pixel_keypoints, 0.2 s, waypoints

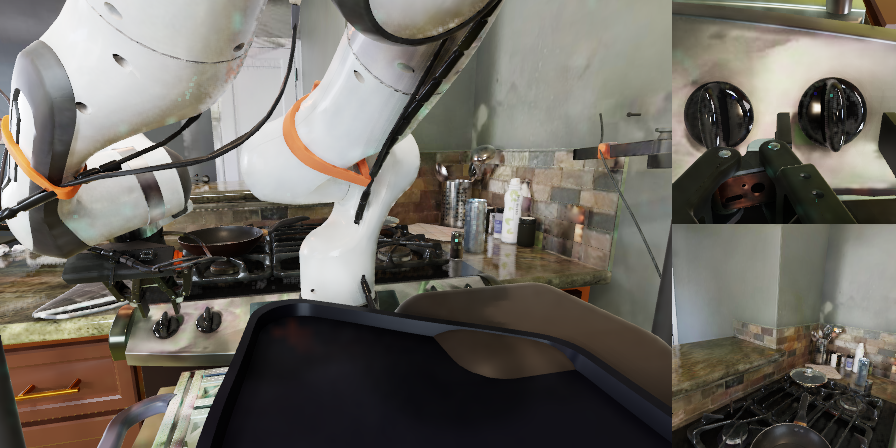R -311 151 619, -1 86 51, -99 7 -14, 50. Camera 295, -2 -98 -20

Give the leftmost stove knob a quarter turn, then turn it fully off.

R309555517345633514308638513
